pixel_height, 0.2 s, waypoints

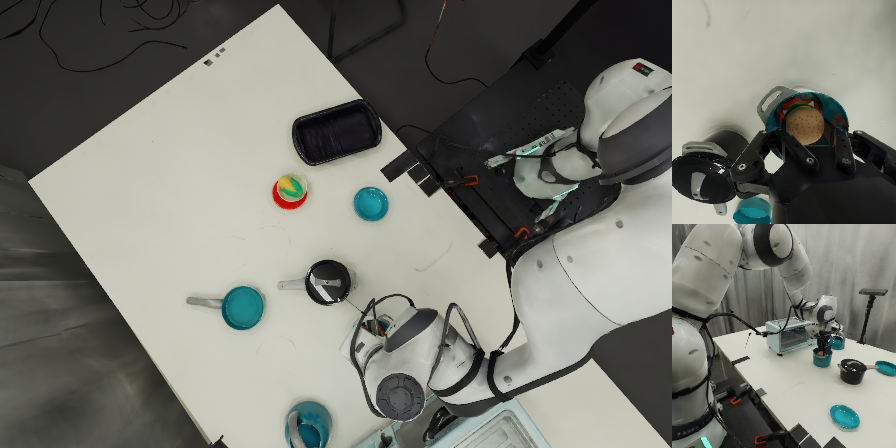R 92 814 -187, 1 100 0, 15 0 -99, 62. Camera 869, 0 99 14, 100 0 0

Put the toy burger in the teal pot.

R373341057500500500513
